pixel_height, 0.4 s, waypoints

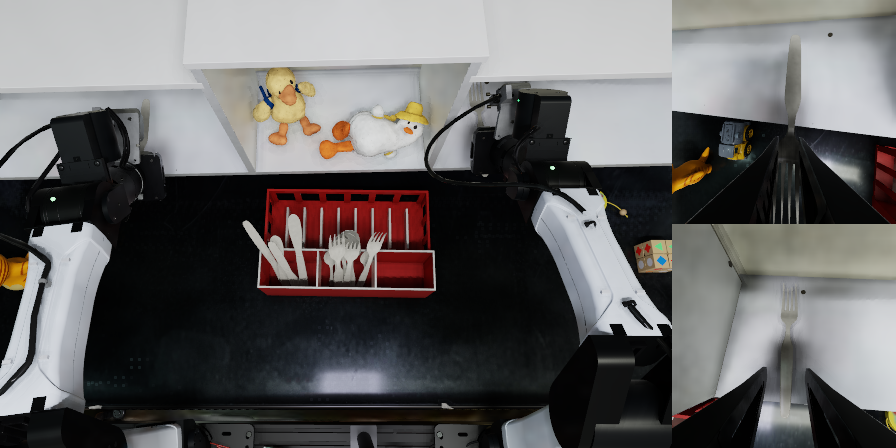R 242 710 341, -3 78 63, 100 0 4, 36. L -321 676 282, -17 82 55, 99 14 10, 19. Camera 848, -2 96 27, 100 2 0

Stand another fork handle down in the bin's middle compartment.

R490139139500500500501 L170203237464575554495
